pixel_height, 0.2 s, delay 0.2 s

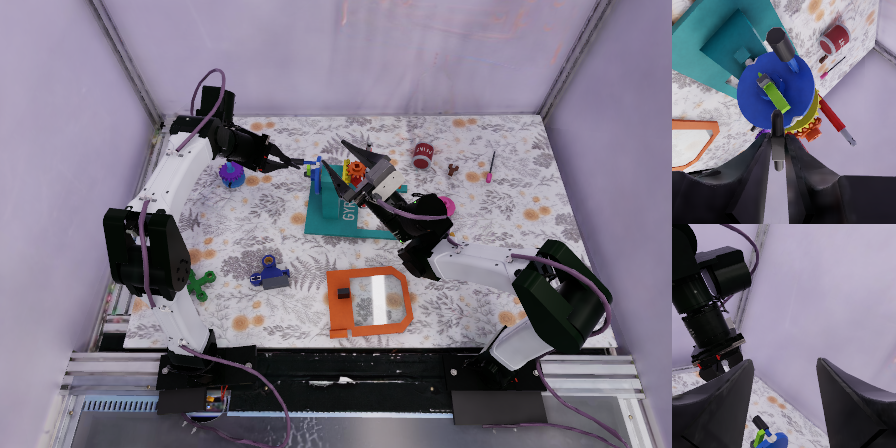R -7 604 507, -68 -48 56, 73 -33 60, 49. L -130 748 612, 49 76 42, 37 -62 69, 9. Camera 965, -1 86 51, 100 1 0

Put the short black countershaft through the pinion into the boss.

R333153360500501499501 L293137305517510472491
